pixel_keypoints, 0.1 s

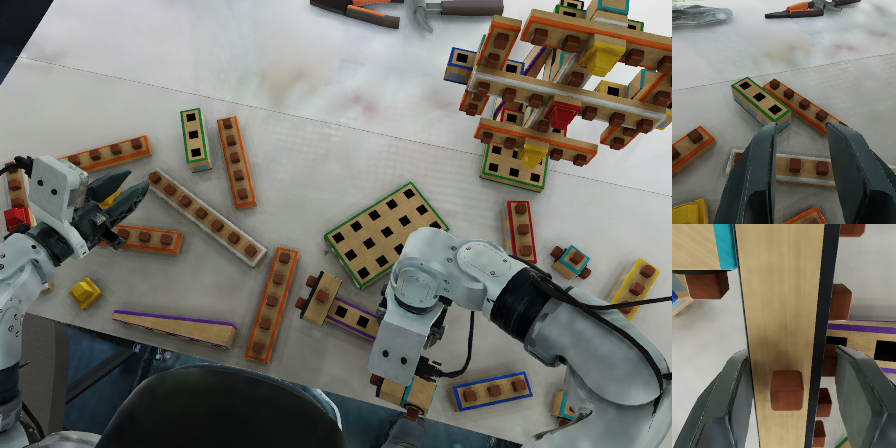R 88 143 624, 0 61 80, -92 -31 24, 43. L -250 -52 608, 51 -62 60, 85 48 -22, 27. Camera 687, 0 -38 -92

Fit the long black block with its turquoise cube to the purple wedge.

R583598504579674511564665495 L215531500315452499283424501
